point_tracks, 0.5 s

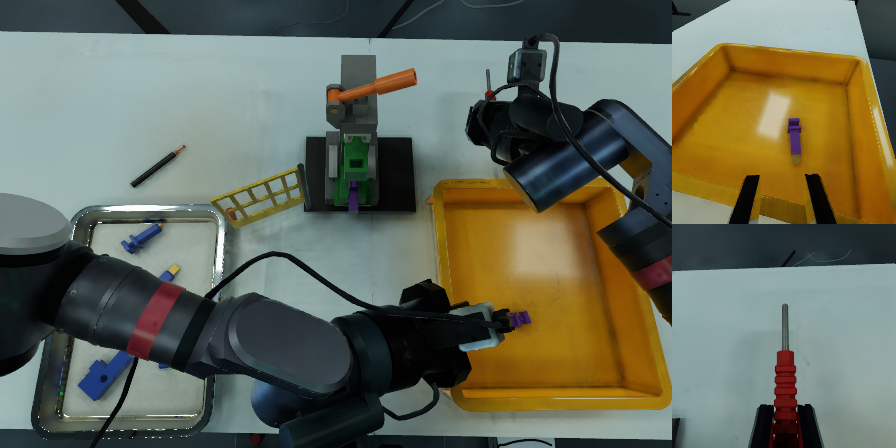R 261 -177 610, 4 -43 90, 100 6 -1, 16. L 166 130 480, 84 -6 54, 24 93 -28, 31. Camera 612, 1 -29 -96
0: (524.1, 132.6, 0.502)
1: (482.6, 116.9, 0.611)
2: (504.3, 118.0, 0.610)
10: (394.4, 345.0, 0.415)
11: (470.3, 343.4, 0.473)
12: (457.0, 304.0, 0.487)

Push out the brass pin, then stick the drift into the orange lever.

0: (524.9, 131.5, 0.501)
1: (488.0, 115.8, 0.609)
2: (500.1, 116.5, 0.609)
10: (394.4, 344.9, 0.415)
11: (470.5, 343.7, 0.473)
12: (457.0, 303.5, 0.487)
